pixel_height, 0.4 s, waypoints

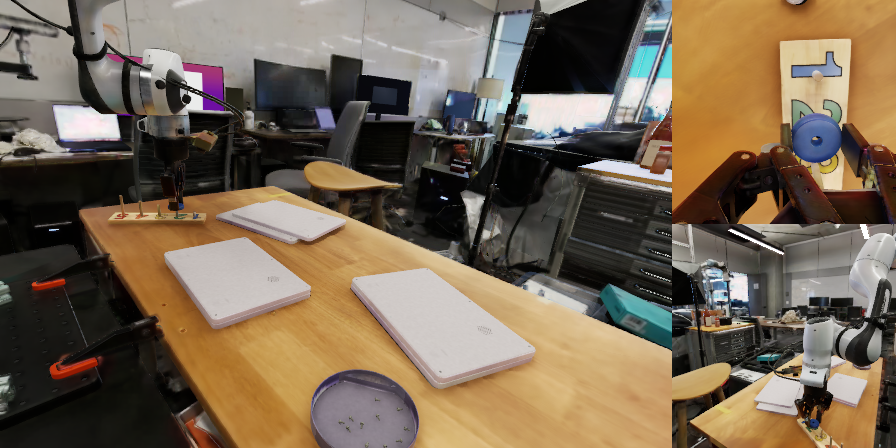R -380 287 850, 1 100 2, 18 2 -98, 38. Camera 333, 3 34 94, 100 -8 0

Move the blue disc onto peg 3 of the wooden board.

R174195070497499501462
